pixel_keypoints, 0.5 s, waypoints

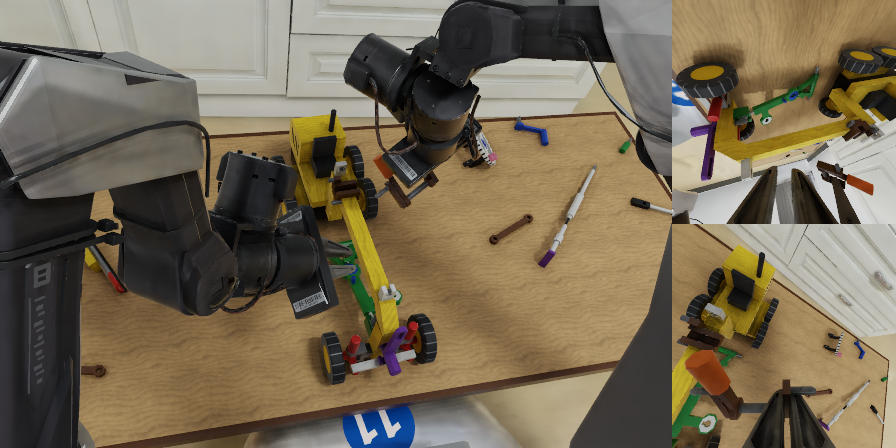R 116 -75 692, 8 25 97, 78 -62 9, 6. L 10 43 626, 62 5 79, -27 -92 27, 15. Camera 992, 12 -57 -81

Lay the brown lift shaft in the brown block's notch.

R567355487545405494558397493 L436556501505538500512575502
